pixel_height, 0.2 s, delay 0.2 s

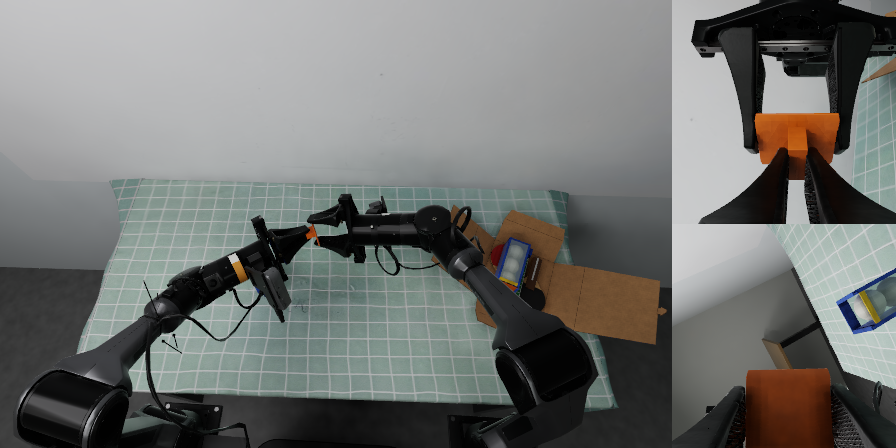R -32 636 350, -92 34 18, 23 86 -45, 45. L -61 640 343, 85 4 53, 24 86 -44, 9. Camera 911, 0 87 50, 100 0 0

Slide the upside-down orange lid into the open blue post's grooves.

R319230274500500500525 L304234271500500500491
